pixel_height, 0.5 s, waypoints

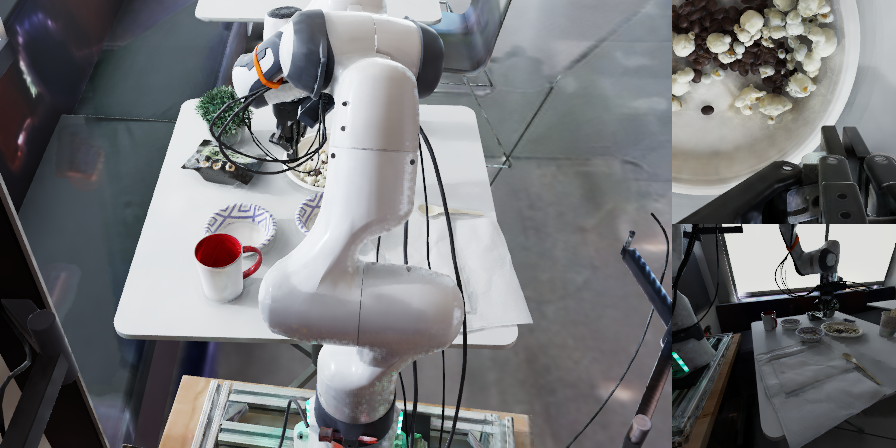R -82 979 1222, 1 100 2, -52 2 -86, 7. Camera 1063, 1 70 71, 100 -1 0

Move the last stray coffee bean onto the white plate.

R311143067498500501493
